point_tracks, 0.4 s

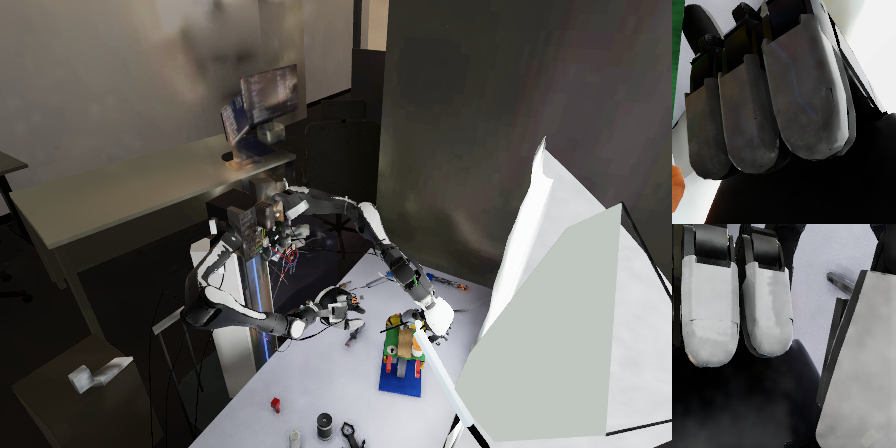R 79 290 1228, 85 53 8, -24 51 -83, 28, tips 33 101 75, 35 48 79, 22 77 10, 38 76 -3, 52 74 -17. L 249 333 1214, -45 80 39, 87 49 -2, 67, tips 29 -114 77, 31 -21 80, 21 -71 12, 36 -70 -1, 51 -70 -13. Camera 1092, 0 -85 -53
0: (328.7, 296.8, 1.218)
1: (362.5, 311.1, 1.248)
2: (359.7, 321.9, 1.208)
3: (0.033, 0.101, 0.075)
4: (0.035, 0.048, 0.079)
5: (0.022, 0.077, 0.010)
6: (0.038, 0.076, -0.003)
7: (0.052, 0.074, -0.017)
10: (437.6, 303.5, 1.167)
11: (428.7, 338.6, 1.213)
12: (404.1, 324.5, 1.215)
13: (0.029, -0.114, 0.077)
14: (0.031, -0.021, 0.080)
15: (0.021, -0.071, 0.012)
16: (0.036, -0.070, -0.001)
17: (0.051, -0.070, -0.013)

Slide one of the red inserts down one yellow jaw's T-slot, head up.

0: (328.7, 296.8, 1.219)
1: (362.6, 310.6, 1.250)
2: (359.5, 322.5, 1.206)
10: (434.5, 304.4, 1.170)
11: (424.8, 339.1, 1.218)
12: (399.9, 324.0, 1.218)
